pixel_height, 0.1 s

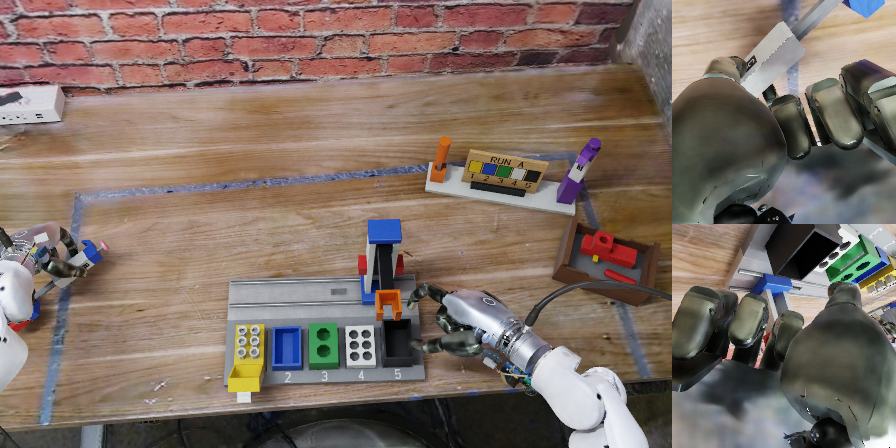R 132 1009 390, -74 67 3, 4 8 -100, 49, tips -4 -132 248, -3 -192 250, 12 -136 156, 36 -137 149, 50 -146 133. L -466 1062 528, 20 98 3, -60 10 80, 22, tips -39 155 227, -39 188 225, -16 150 130, 6 152 125, 21 164 111. Camera 1134, 0 87 50, 100 0 0

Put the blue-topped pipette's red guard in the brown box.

R427320143506500502499 L089261106505518480486l500500500
